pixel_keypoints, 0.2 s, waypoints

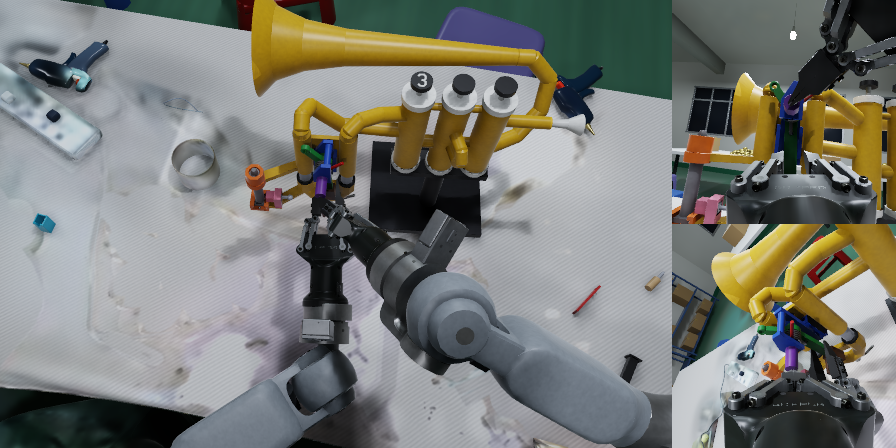R -20 -34 841, -48 -45 75, 69 33 64, 0. L -11 -60 913, 3 -99 16, 99 1 -12, 24. Camera 1046, 0 -42 -91

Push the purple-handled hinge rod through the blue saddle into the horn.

R529524500482462500491469500 L490556501508444500477443500
